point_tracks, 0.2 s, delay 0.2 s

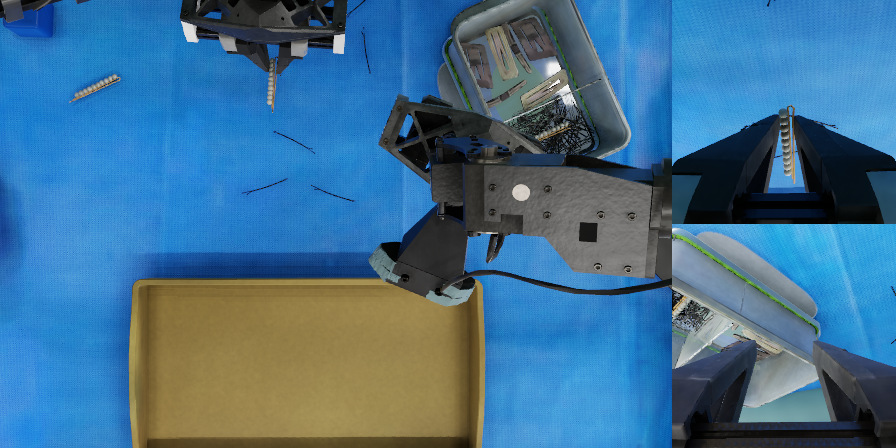R 123 -86 577, 11 -30 95, -93 -37 -1, 31. L -68 -174 627, -3 24 97, 100 8 1, 8. Camera 699, 2 0 -100
0: (475.0, 160.8, 0.463)
1: (485.5, 146.2, 0.577)
2: (437.3, 126.8, 0.577)
10: (262.1, -9.8, 0.511)
11: (285.7, 62.0, 0.628)
12: (260.0, 59.9, 0.627)

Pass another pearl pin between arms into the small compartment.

0: (376.4, 182.5, 0.447)
1: (392.2, 147.7, 0.560)
2: (337.4, 148.1, 0.559)
10: (367.4, 1.6, 0.484)
11: (369.4, 84.0, 0.597)
12: (349.8, 84.2, 0.597)
